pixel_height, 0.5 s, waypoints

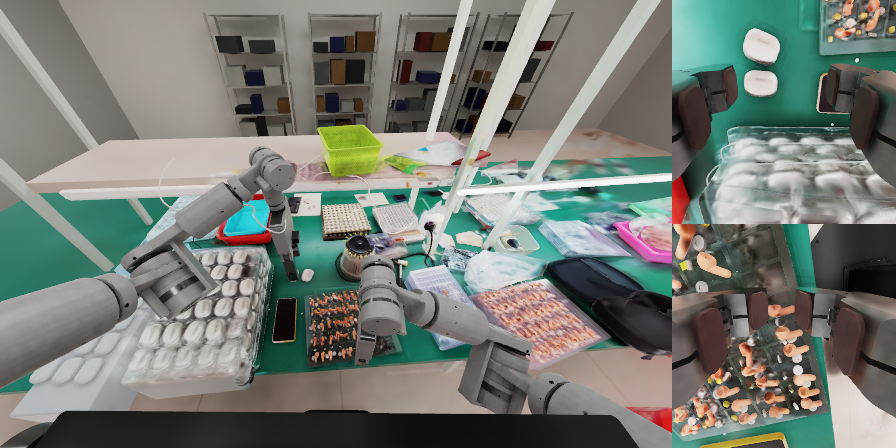R 78 799 275, -1 100 0, -19 0 -98, 33. L -164 682 542, 5 100 4, 6 4 -100, 102. Base. Camera 818, 0 65 76, 100 0 0

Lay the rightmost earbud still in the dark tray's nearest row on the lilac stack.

R361351017499500500493 L295265136500500500499 B500500500
